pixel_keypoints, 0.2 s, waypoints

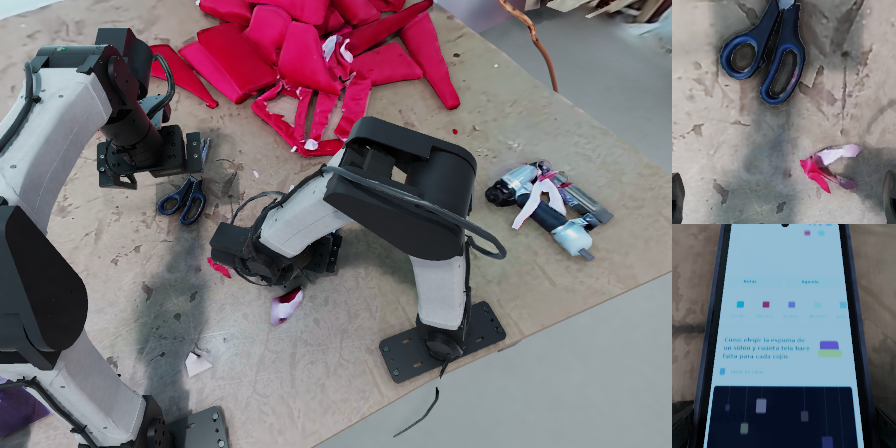R -41 22 796, 24 -20 95, 95 26 -19, 81. L -270 -74 681, -3 34 94, 98 -16 9, 98. Camera 709, 0 -52 -86

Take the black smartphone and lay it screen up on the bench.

R453531464460499464491513475 L300370500368422500292438500
